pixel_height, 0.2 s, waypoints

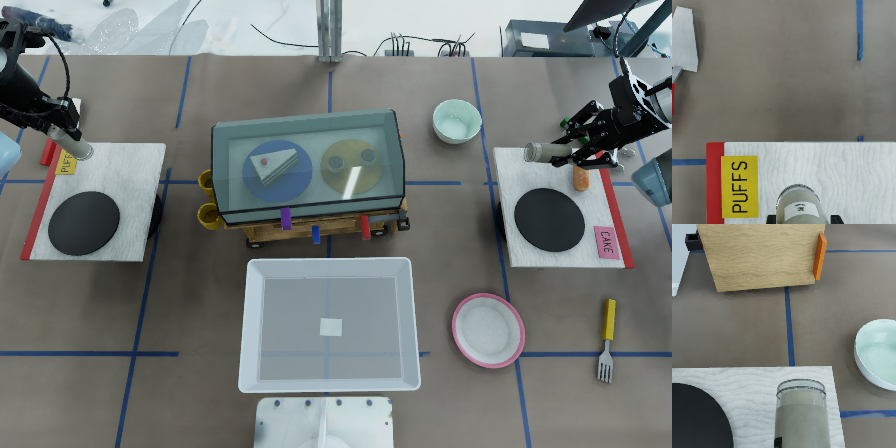R 455 653 399, -50 87 1, 3 0 100, 40. L -526 603 414, 0 100 0, 100 0 -1, 40. Camera 811, 0 94 35, 100 0 0

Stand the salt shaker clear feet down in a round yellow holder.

R559153158500500500461 L064133208500500500461
